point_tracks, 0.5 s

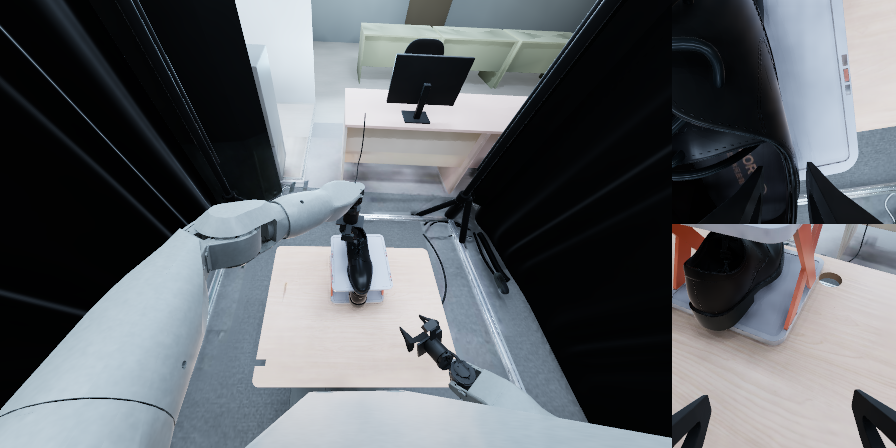R 281 371 793, -40 -35 85, 89 -36 27, 88. L 50 47 878, -6 71 70, -98 -16 7, 26. Base. Head 0 52. Camera 995, 3 -58 -81
0: (437.7, 351.5, 0.691)
1: (399.9, 331.2, 0.779)
2: (423.1, 317.0, 0.808)
10: (351.3, 213.8, 0.794)
11: (342.5, 234.6, 0.880)
12: (353.6, 236.4, 0.876)
base: (0.000, 0.000, 0.000)
head: (0.001, 0.915)

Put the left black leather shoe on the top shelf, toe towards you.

0: (437.7, 351.4, 0.692)
1: (399.8, 331.2, 0.778)
2: (423.3, 316.8, 0.809)
10: (350.2, 198.7, 0.724)
11: (339.3, 223.0, 0.810)
12: (355.5, 224.5, 0.808)
base: (0.000, 0.000, -0.001)
